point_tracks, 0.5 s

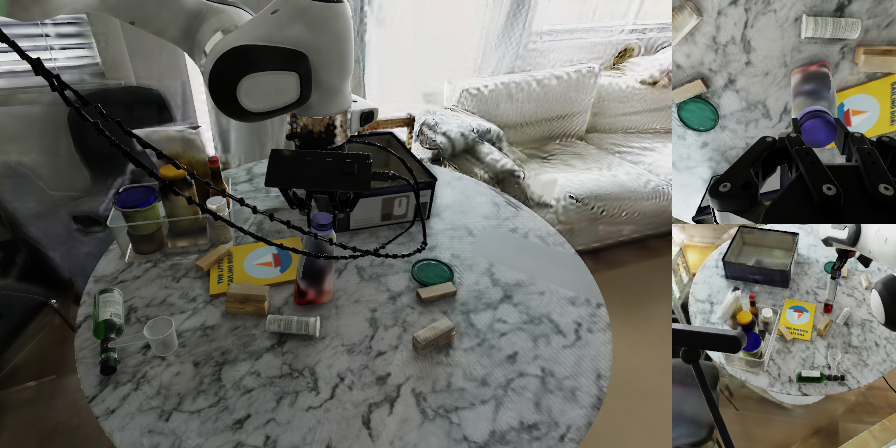R -23 -5 677, -1 73 69, -100 -6 6, 38. Camera 566, 1 -82 -57
0: (320.8, 161.2, 0.594)
1: (339.5, 222.0, 0.675)
2: (305.2, 219.9, 0.678)

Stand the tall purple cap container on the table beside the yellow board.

0: (324.9, 161.9, 0.598)
1: (333.1, 220.2, 0.682)
2: (321.1, 219.6, 0.683)
